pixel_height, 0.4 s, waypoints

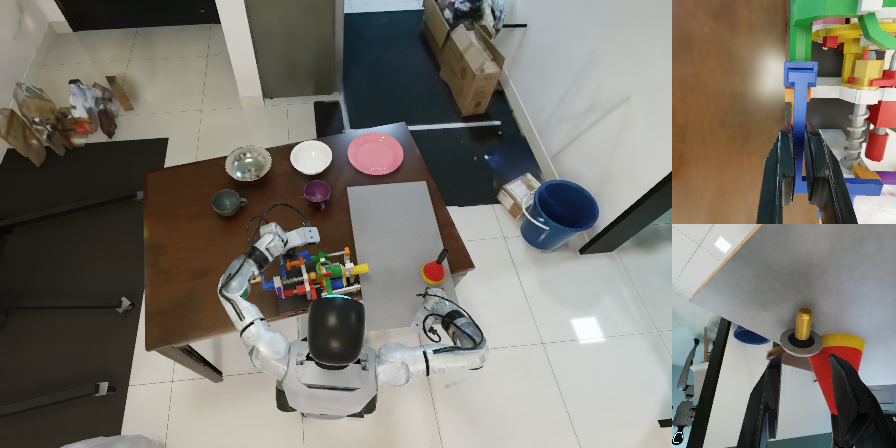R 321 1170 429, 30 87 40, -81 0 58, 35. L -124 1085 531, 28 96 7, 23 0 -97, 8. Camera 1235, 0 86 51, 100 0 0

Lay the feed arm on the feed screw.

R437298066500500500499 L294258143499500500492
